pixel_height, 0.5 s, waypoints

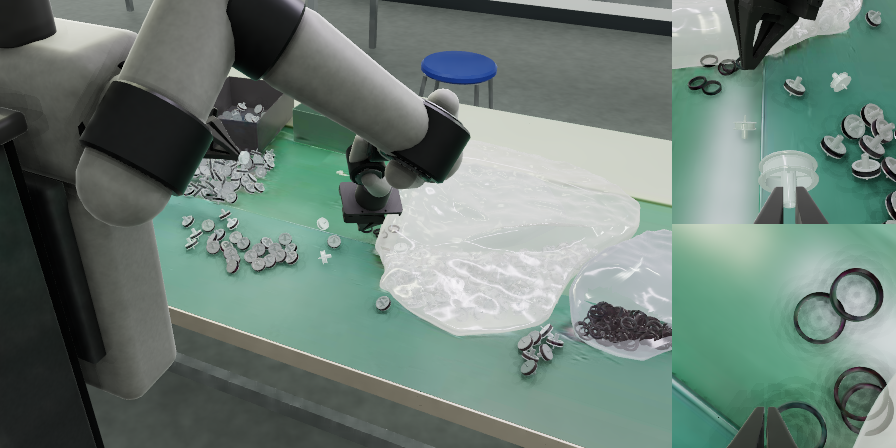R 46 666 1001, -16 90 41, 98 8 19, 1. L -185 560 1072, 84 33 -43, -45 1 -89, 4. Camera 692, 0 55 83, 100 0 0

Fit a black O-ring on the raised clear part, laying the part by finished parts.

R363222034499500500499 L234154132499500496496
